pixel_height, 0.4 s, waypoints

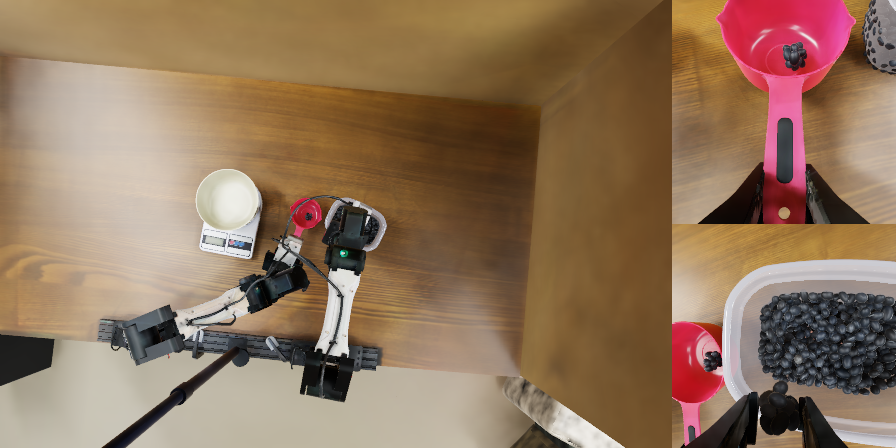R 17 1232 77, -5 94 34, 89 20 -40, 21. L -124 1302 29, 24 75 62, 93 2 -37, 20. Camera 1342, 0 100 7, 100 0 0

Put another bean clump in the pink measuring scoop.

R310216112494491502499 L292248040500500500480
